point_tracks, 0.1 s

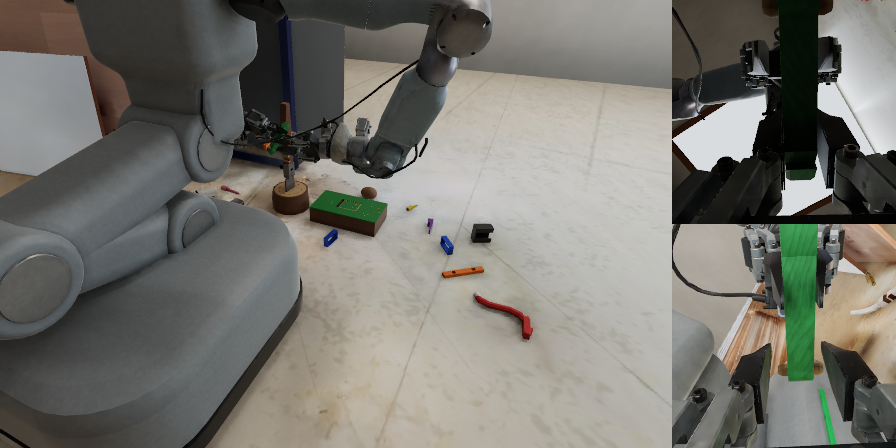R -157 -211 1055, -95 -12 27, 19 46 87, 35. L -137 -242 1070, 86 35 -38, 20 46 86, 17. Camera 755, 0 -83 -56
0: (319.4, 147.7, 1.022)
1: (273.5, 138.0, 1.031)
2: (280.1, 151.1, 1.078)
10: (250.6, 123.1, 1.115)
11: (287.2, 138.6, 1.086)
12: (282.9, 129.6, 1.053)

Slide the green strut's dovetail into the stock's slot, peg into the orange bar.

0: (326.2, 148.5, 1.017)
1: (280.0, 138.9, 1.027)
2: (286.6, 152.2, 1.075)
10: (250.6, 123.0, 1.115)
11: (286.3, 136.5, 1.078)
12: (284.0, 131.6, 1.061)
